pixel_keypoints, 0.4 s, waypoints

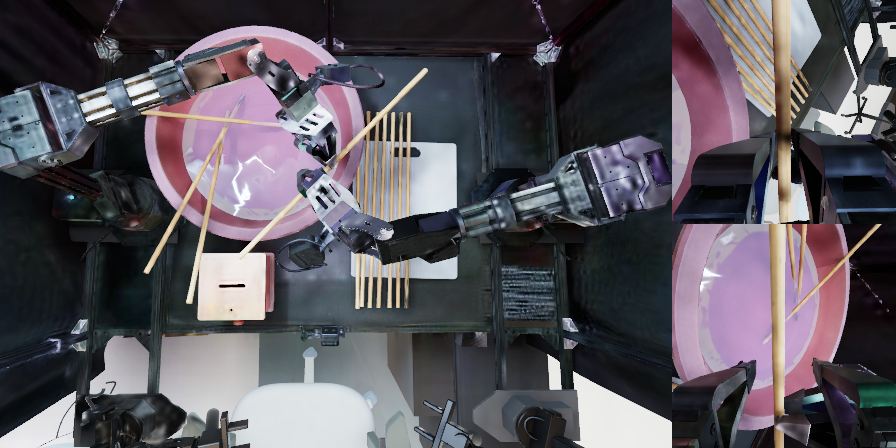R -49 -73 617, -55 -46 69, -46 -53 -71, 49. L -13 -115 621, 49 57 66, 52 43 -74, 8. Camera 862, 2 -9 -100

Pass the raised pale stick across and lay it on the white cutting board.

R511483501477447473472437530 L457333501496411506491406497
